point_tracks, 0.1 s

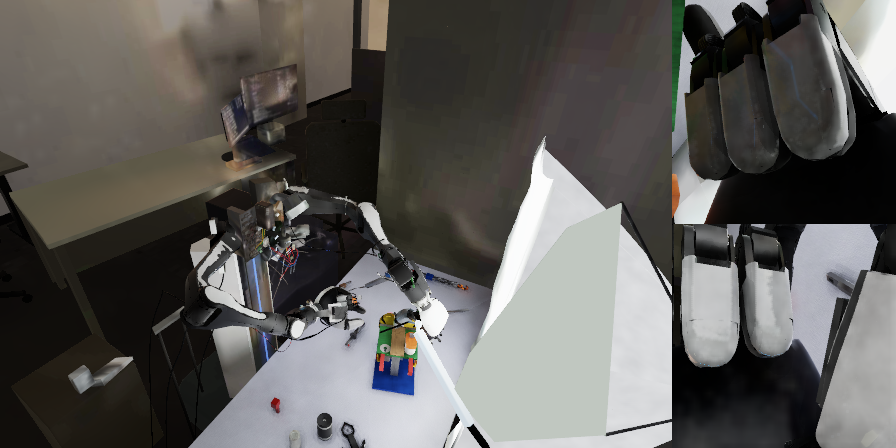R 79 290 1228, 85 53 8, -24 51 -83, 28, tips 33 101 75, 35 47 79, 22 77 10, 38 76 -3, 52 74 -17. L 229 332 1220, -50 77 41, 85 53 2, 67, tips 29 -114 77, 31 -21 80, 21 -71 12, 36 -70 -1, 51 -70 -13. Camera 1092, 0 -85 -53
0: (328.7, 296.8, 1.218)
1: (362.5, 311.1, 1.248)
2: (359.7, 321.9, 1.208)
3: (0.033, 0.101, 0.075)
4: (0.035, 0.047, 0.079)
5: (0.022, 0.077, 0.010)
6: (0.038, 0.076, -0.003)
7: (0.052, 0.074, -0.017)
10: (432.5, 304.3, 1.171)
11: (421.3, 338.0, 1.221)
12: (397.8, 323.2, 1.219)
13: (0.029, -0.114, 0.077)
14: (0.031, -0.021, 0.080)
15: (0.021, -0.071, 0.012)
16: (0.036, -0.070, -0.001)
17: (0.051, -0.070, -0.013)

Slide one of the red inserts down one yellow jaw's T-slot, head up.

0: (328.7, 296.8, 1.219)
1: (362.6, 310.6, 1.250)
2: (359.5, 322.5, 1.206)
10: (436.0, 303.1, 1.163)
11: (426.1, 338.1, 1.210)
12: (401.1, 322.8, 1.211)
